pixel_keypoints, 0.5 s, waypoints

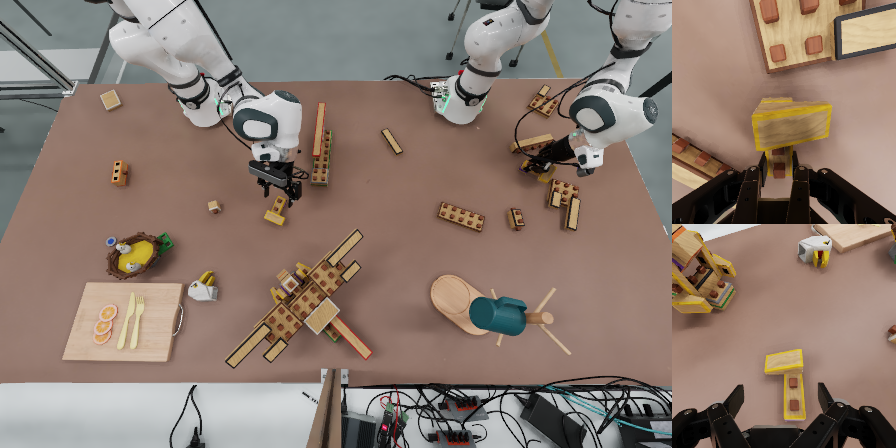R -199 -76 942, -20 74 64, -91 -39 16, 90. L 731 -221 1031, -20 19 96, -55 79 -28, 31. Camera 939, -2 -34 -94

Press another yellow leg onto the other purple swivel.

R445423501456475501430459500 L722392504689416507691411499
